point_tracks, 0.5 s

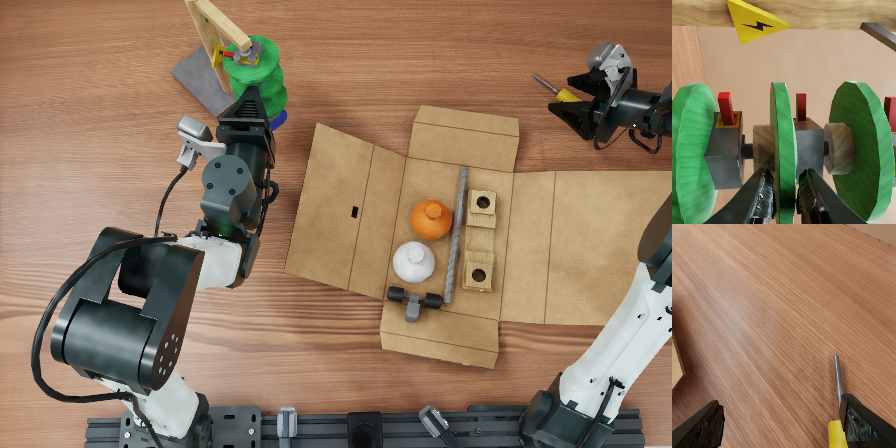R 366 -205 917, -67 -34 66, 62 -74 26, 59. L -118 -181 826, 6 -94 34, -5 -34 -94, 9. Camera 890, -5 -32 -95
0: (642.9, 111.2, 0.838)
1: (552.8, 112.5, 0.907)
2: (578.5, 78.8, 0.927)
10: (243.9, 174.0, 0.786)
11: (251.7, 92.3, 0.812)
12: (255.3, 103.3, 0.839)

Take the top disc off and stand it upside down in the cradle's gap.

0: (605.2, 98.2, 0.813)
1: (512.7, 106.7, 0.872)
2: (536.0, 67.4, 0.897)
10: (243.8, 174.2, 0.786)
11: (252.2, 94.3, 0.817)
12: (254.7, 101.8, 0.835)
